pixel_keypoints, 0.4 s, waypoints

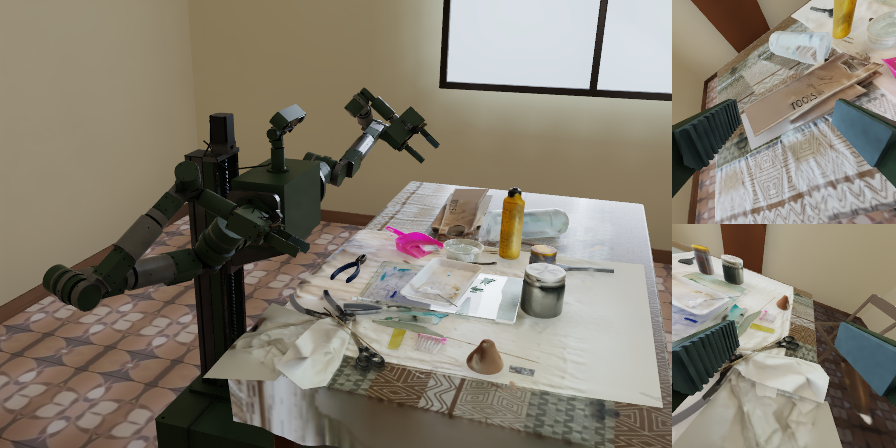R -84 54 1537, 88 46 -15, -20 6 -98, 86. L 310 -245 2337, 72 69 -4, -60 60 -53, 86. Base. Head 0 40. Camera 799, 0 -94 -34

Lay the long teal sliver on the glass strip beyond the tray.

L566356500 B520507500
